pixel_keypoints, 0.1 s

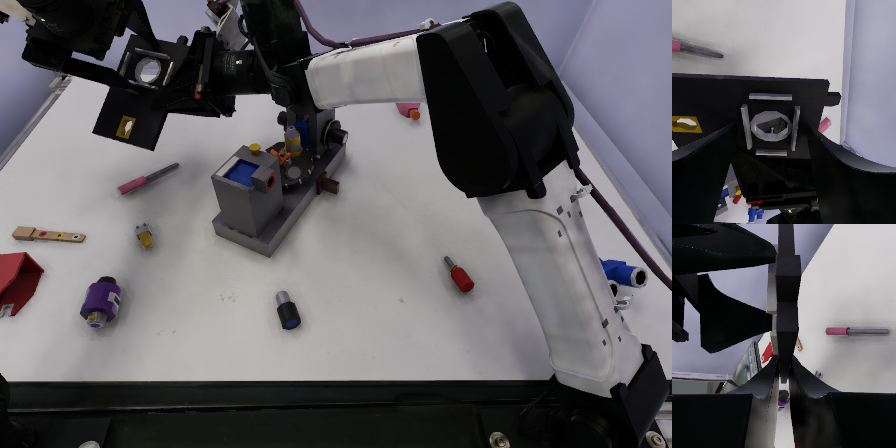R -243 -174 551, -98 -3 21, 20 16 97, 8. L -281 -226 546, -4 9 99, 28 -95 10, 71. Camera 483, 3 -65 -76

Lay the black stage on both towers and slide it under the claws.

R407312500325312507333322493 L236158443305200457280297454
